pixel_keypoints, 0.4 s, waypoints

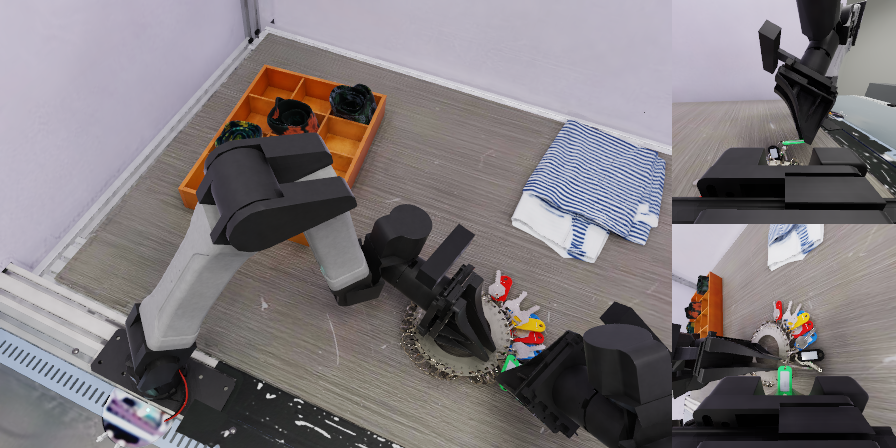R 220 206 659, -18 -12 98, 70 68 21, 18. L 206 175 717, 77 57 -29, -63 59 -49, 16. Camera 719, 1 -57 -82

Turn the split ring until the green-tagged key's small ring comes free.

R728811500665733503676747497 L588611494650706491665674493
